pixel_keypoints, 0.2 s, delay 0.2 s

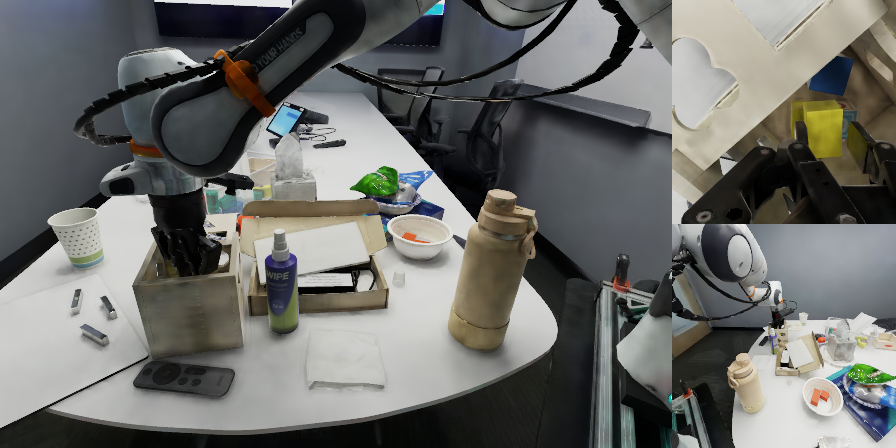R -237 95 595, -2 89 45, 86 24 -45, 36. Camera 449, 2 -89 -45

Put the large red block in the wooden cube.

R353378427355485436377500429
